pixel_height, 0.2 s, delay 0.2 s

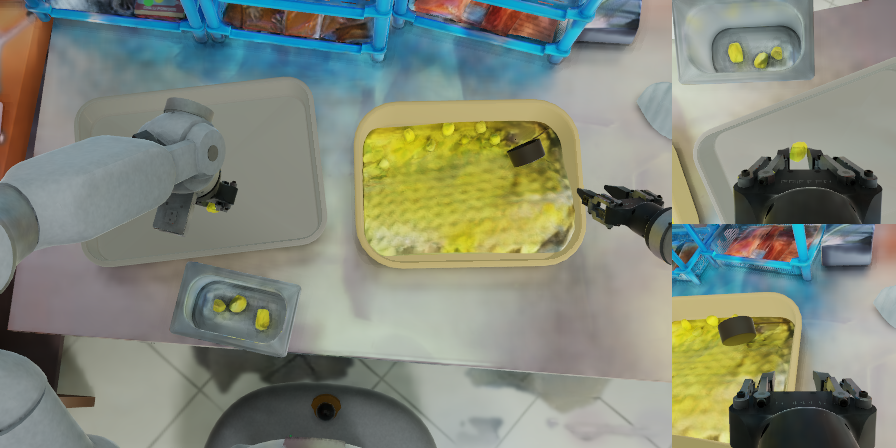R 399 1251 310, -27 81 52, 96 22 16, 46. L -184 1229 280, 0 100 0, -97 0 24, 21. Camera 1353, 0 98 20, 100 0 0

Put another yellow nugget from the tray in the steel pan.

R595190103500500500501 L214206132500500500496
